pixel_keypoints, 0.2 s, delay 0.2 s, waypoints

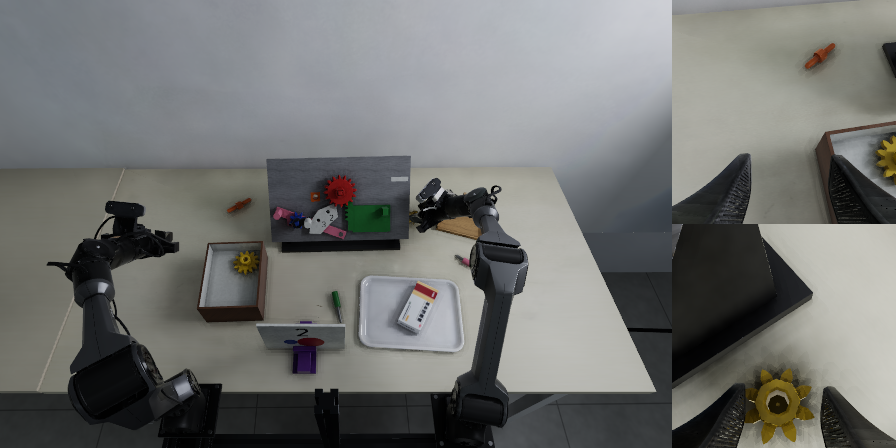R 242 -33 1220, -52 7 85, 62 -66 43, 46. L -406 27 942, 11 -19 98, 99 11 -9, 47. Camera 1030, -1 -56 -83

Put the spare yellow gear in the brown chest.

R610478505573498502586473506 L291537500338520500307515500
